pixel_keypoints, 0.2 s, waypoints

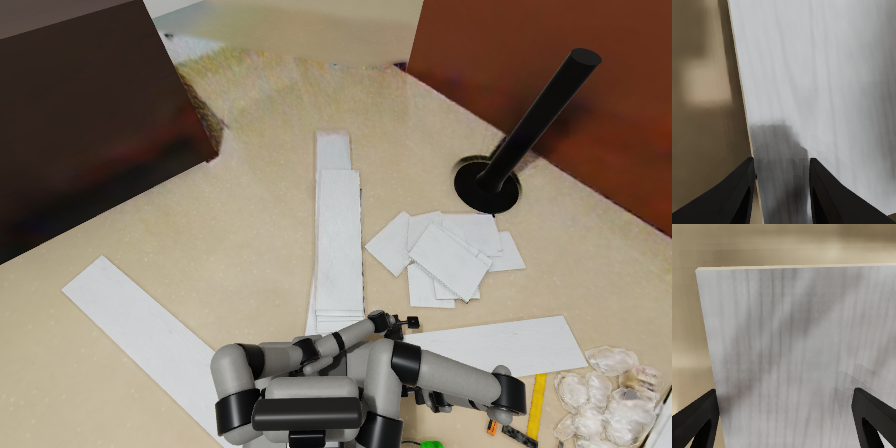R 304 600 1122, -10 34 93, -12 -94 33, 71. L 255 463 1201, 45 68 58, -2 66 -75, 29. Camera 1331, 2 -49 -87

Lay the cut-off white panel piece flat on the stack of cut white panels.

R596737480583745485579711480 L555646475565676479563663473
